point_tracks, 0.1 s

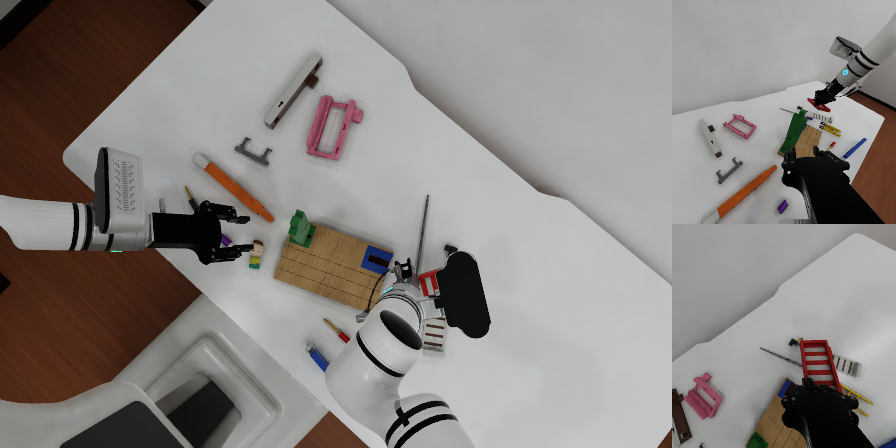R 125 92 717, 26 -9 96, 25 97 2, 6. L -143 15 671, 76 5 64, 18 94 -29, 40. Camera 843, 0 -13 -99
0: (405.2, 299.8, 0.602)
1: (411.1, 273.0, 0.717)
2: (415.1, 288.4, 0.717)
10: (161.3, 230.5, 0.594)
11: (244.4, 252.7, 0.662)
12: (239.5, 215.1, 0.680)

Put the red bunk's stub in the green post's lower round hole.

0: (394.3, 295.5, 0.591)
1: (400.8, 272.5, 0.707)
2: (402.1, 284.8, 0.708)
10: (159.7, 244.7, 0.595)
11: (245.9, 263.6, 0.655)
12: (239.1, 228.0, 0.679)
